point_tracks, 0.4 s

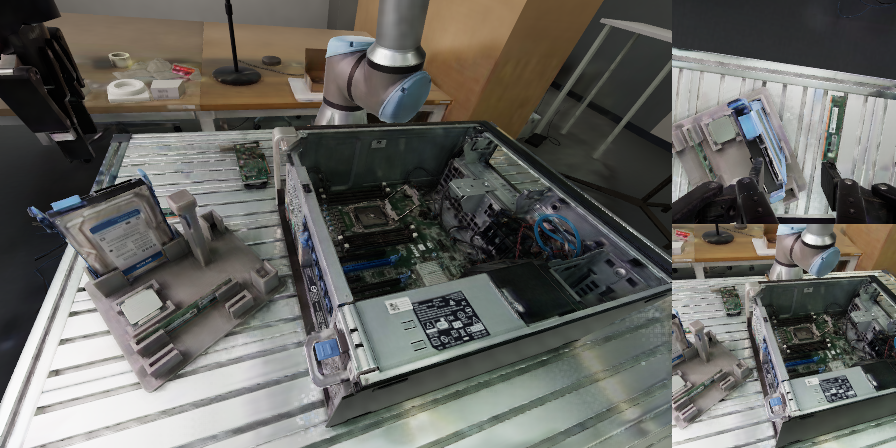R -295 -101 320, -12 68 72, -41 -70 59, 50. Camera 415, 12 -68 -72
0: (4.3, 8.0, 0.234)
1: (76.6, 153.6, 0.299)
2: (85.1, 122.7, 0.341)

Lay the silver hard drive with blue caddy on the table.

0: (-7.0, 25.6, 0.216)
1: (90.5, 172.4, 0.289)
2: (65.7, 143.6, 0.316)
